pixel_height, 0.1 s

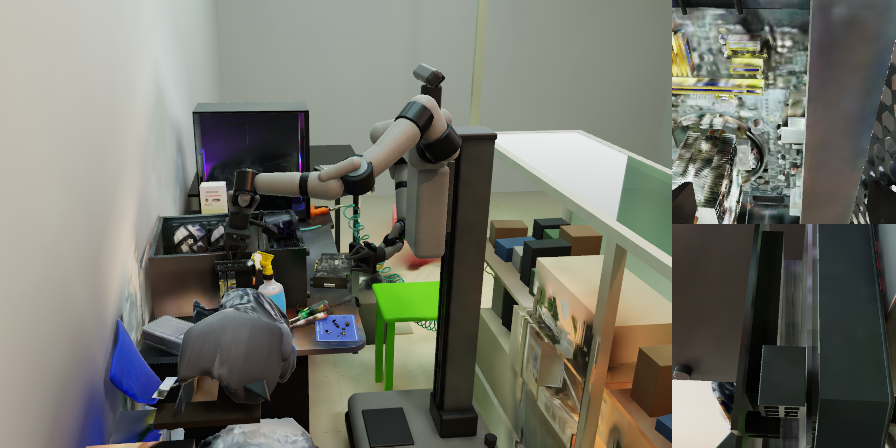R 44 844 1934, -82 0 -57, 0 100 0, 36. L -287 692 1642, -21 98 4, 15 7 -99, 69. Camera 863, 0 34 94, 100 0 0

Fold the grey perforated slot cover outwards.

R349262024500500501464 L233260164499499500501
